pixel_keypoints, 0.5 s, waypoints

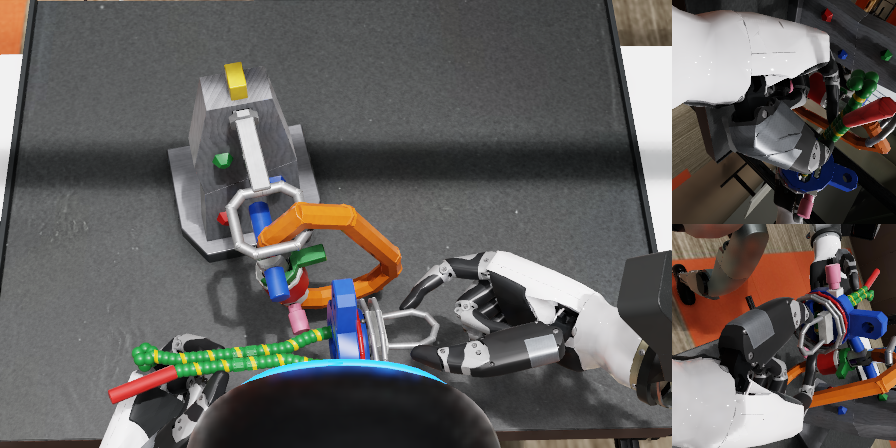R 58 76 692, -98 22 2, -14 -69 71, 35, tips 5 75 184, -5 127 180, -14 82 116, -32 84 115, -51 89 116. L -85 101 692, 64 -66 -40, 18 63 -75, 18, tips -3 -81 181, -12 -118 178, -21 -81 116, -38 -83 114, -56 -87 113. Camera 861, 3 -42 -91

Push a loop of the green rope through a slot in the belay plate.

R739601500583678513575631488t500499500i500500500m500500500 L319840500412727504409683493t500501500i500500500
